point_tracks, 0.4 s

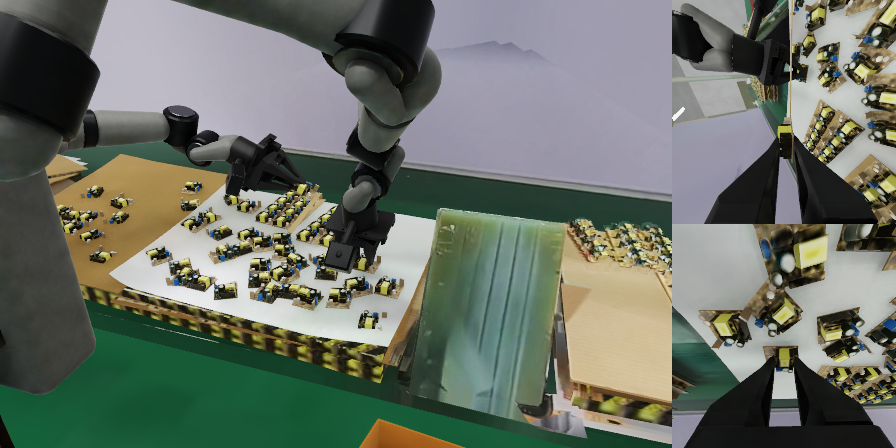R 49 61 912, 10 74 67, -92 -19 35, 23. L -69 -72 953, 88 48 -1, -40 74 53, 16. Camera 522, 0 -88 -48
0: (359.2, 206.6, 0.832)
1: (375.6, 261.0, 0.904)
2: (352.6, 255.9, 0.919)
10: (241.0, 153.1, 0.954)
11: (294.7, 192.1, 0.962)
12: (301.8, 176.8, 0.943)

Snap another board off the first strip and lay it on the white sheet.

0: (359.3, 211.0, 0.836)
1: (369.3, 262.9, 0.914)
2: (358.7, 260.4, 0.921)
10: (240.3, 153.7, 0.955)
11: (295.3, 189.4, 0.960)
12: (299.3, 181.0, 0.950)
